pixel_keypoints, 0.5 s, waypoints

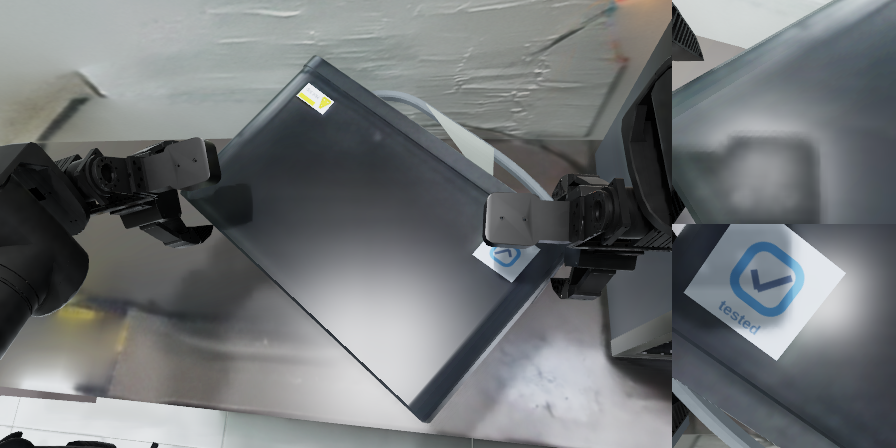R 272 23 667, 6 15 99, 6 -99 14, 87. L -188 -38 769, 33 1 95, 21 98 -8, 86. Camera 883, -18 -34 -92

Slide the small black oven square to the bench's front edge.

R765511495724593496724469496 L311445501372510500360406501
